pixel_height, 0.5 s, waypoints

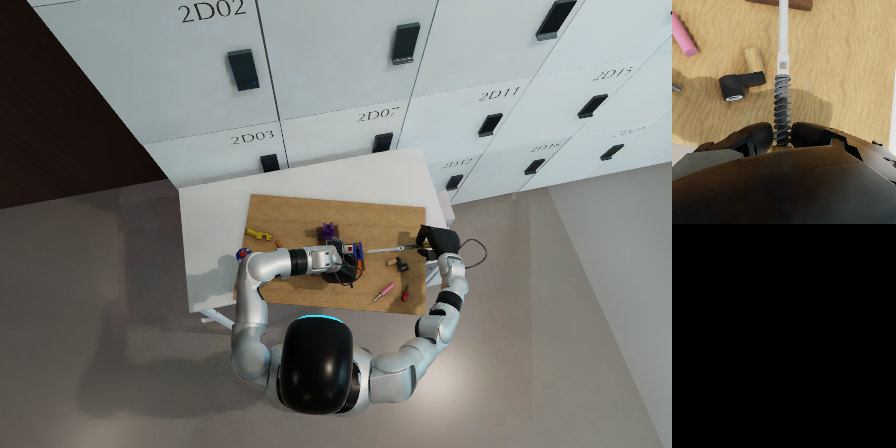R 258 1119 368, -51 85 10, -13 -19 97, 13, tips -26 74 134, -25 94 125, -55 42 57. L 11 1074 340, -7 54 84, 5 84 -54, 56, tips 31 48 129, 35 116 129, 56 43 50. Camera 1181, 1 93 36, 100 -1 0

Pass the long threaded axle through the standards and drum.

R422244068502502502487t500500500 L335252080500498500456t500500500i500500500
